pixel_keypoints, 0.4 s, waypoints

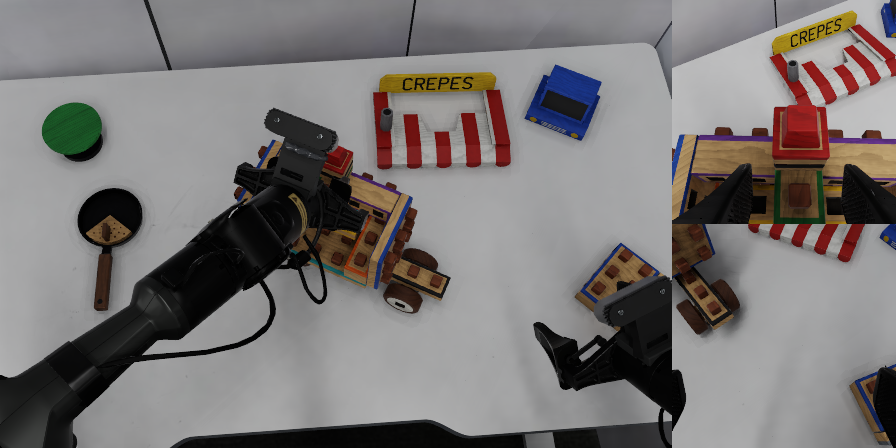R 268 96 762, -32 -34 88, 90 -39 18, 99. L -16 -51 803, 29 -32 90, 91 37 -17, 46. Camera 940, 0 -40 -92

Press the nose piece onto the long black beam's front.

R828720500699668499794598500 L447483499512453499457419500
